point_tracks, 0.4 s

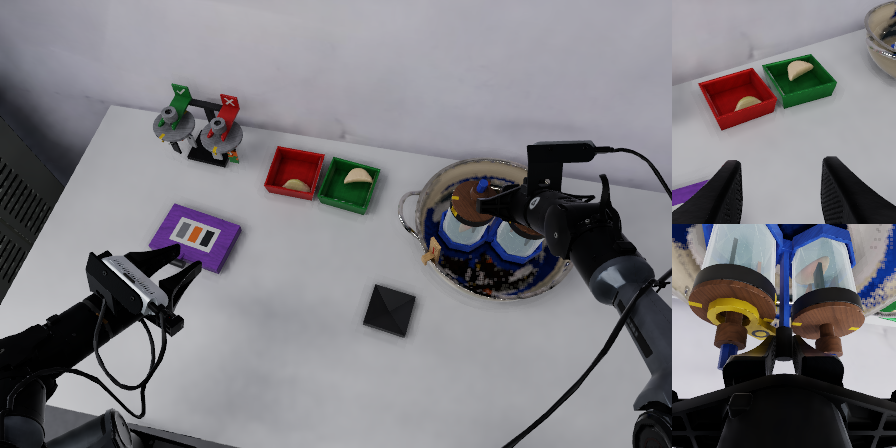R 276 -45 767, -1 -22 97, -100 3 0, 16. L -205 51 653, 59 -47 66, 78 56 -29, 34. Camera 796, 0 -48 -88
0: (543.4, 210.6, 0.650)
1: (522.6, 195.4, 0.767)
2: (499.8, 196.0, 0.767)
10: (102.2, 315.1, 0.574)
11: (196.8, 273.6, 0.645)
12: (169.4, 250.2, 0.660)

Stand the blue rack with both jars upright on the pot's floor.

0: (541.7, 213.3, 0.655)
1: (516.4, 198.6, 0.772)
2: (503.8, 198.9, 0.772)
10: (102.2, 315.2, 0.574)
11: (196.9, 273.8, 0.645)
12: (169.3, 250.2, 0.660)
